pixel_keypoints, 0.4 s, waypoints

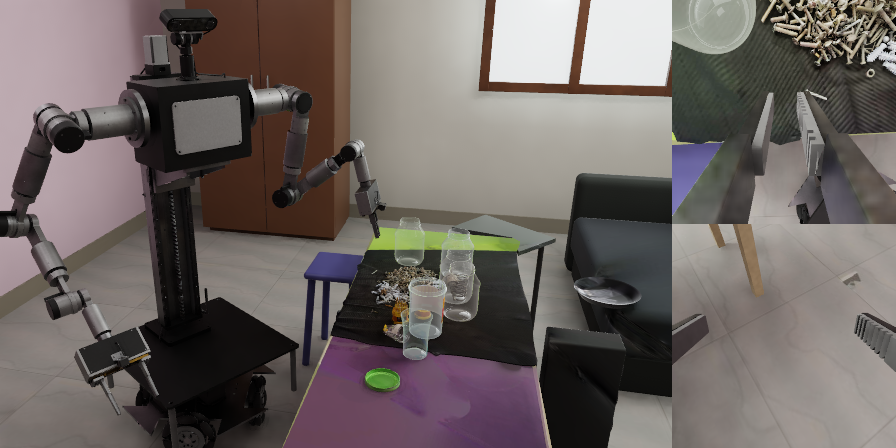R -492 435 1457, 54 79 -30, -72 25 -65, 92. L 142 33 2038, 24 93 27, -26 33 -91, 15. Base. Camera 860, 0 -94 -34

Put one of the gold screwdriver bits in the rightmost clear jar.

R281701500323748500280778500 L533465500540518498542511502 B518494479
